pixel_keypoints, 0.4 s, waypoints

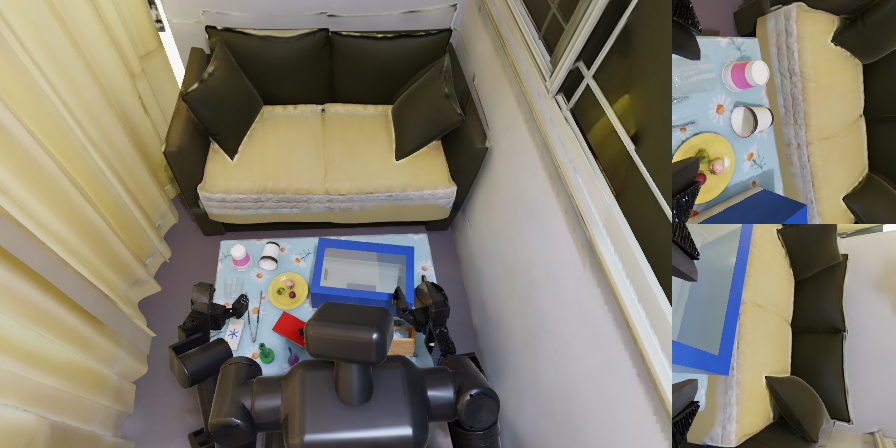R 232 179 1249, -21 -67 72, 98 -16 14, 82. L -324 202 1236, 16 -36 92, 98 17 -10, 82. Camera 1392, 1 -55 -84

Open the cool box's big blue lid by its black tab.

R595629488564594491580584492
